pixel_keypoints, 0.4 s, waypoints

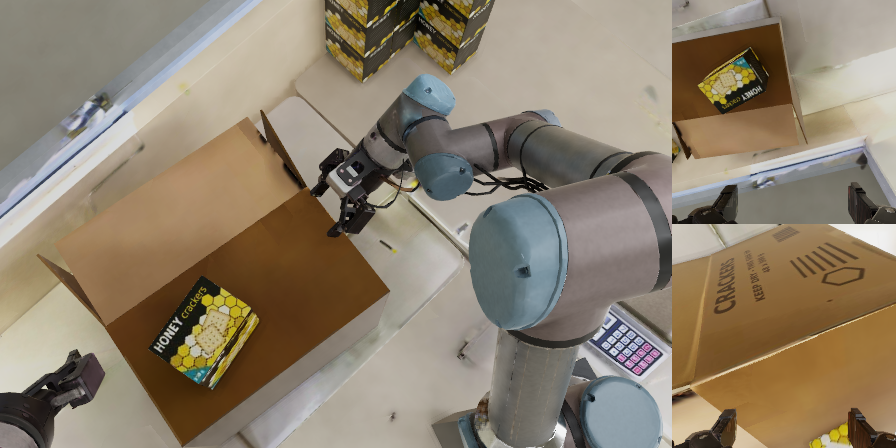R -24 -15 1197, -57 59 57, 32 80 -51, 87. L -314 162 699, -23 -17 96, -89 43 -14, 88. Camera 1574, 0 -31 -95

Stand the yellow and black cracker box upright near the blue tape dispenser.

R439482446392533435443589462
